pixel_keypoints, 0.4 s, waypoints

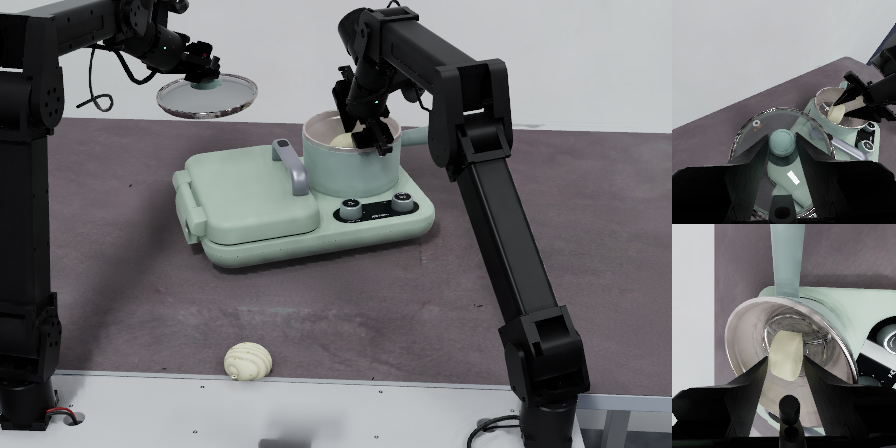R 28 -132 1488, -17 56 81, 33 81 -49, 47. L -201 -233 1434, 49 18 85, 80 29 -52, 35. Camera 752, 0 -87 -50

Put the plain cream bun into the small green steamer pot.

R537261477511302481525358484 L318233500375275507364271494
